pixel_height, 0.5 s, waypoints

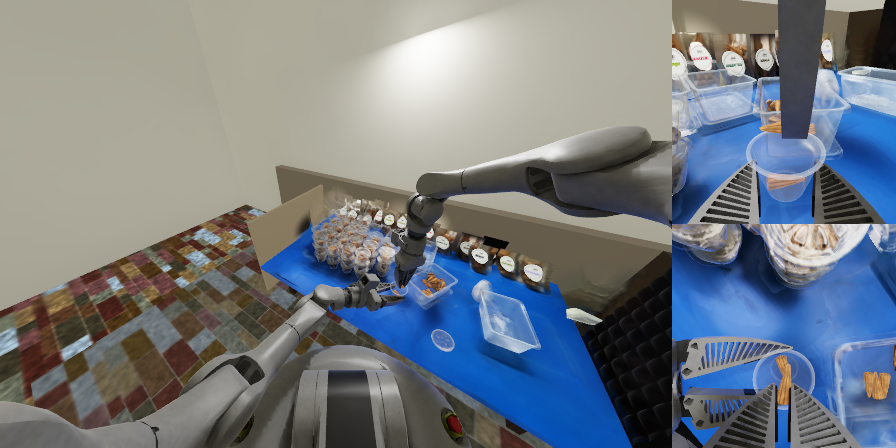R 254 590 490, 0 100 0, 94 0 34, 11. L 247 648 494, 88 34 34, 36 0 -93, 53. Base. Camera 694, 0 54 84, 100 0 0

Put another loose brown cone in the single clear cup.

R402286094500500500499 L397293045500500500498 B500500500
